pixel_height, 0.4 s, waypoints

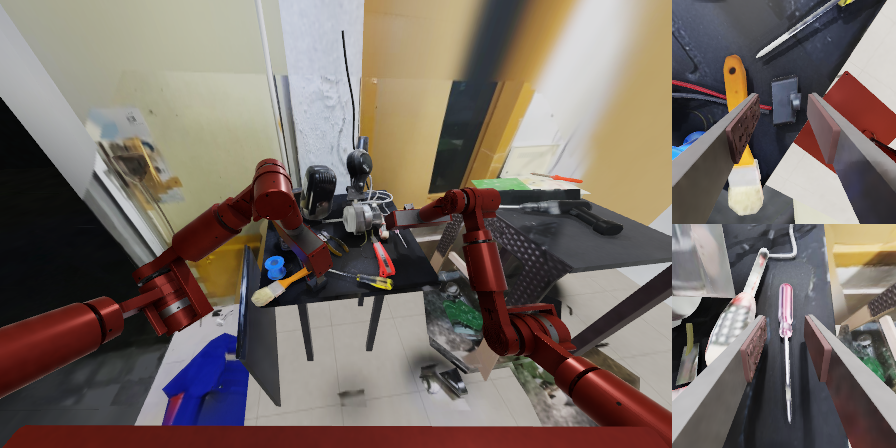R 218 477 603, -10 75 66, 99 0 15, 32. L -53 457 385, 18 97 14, 62 0 -78, 40. Base. Head 0 37. Camera 513, 0 61 79, 100 0 0

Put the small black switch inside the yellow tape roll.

R421228125500500500501 L315273056500500500501 B500500500
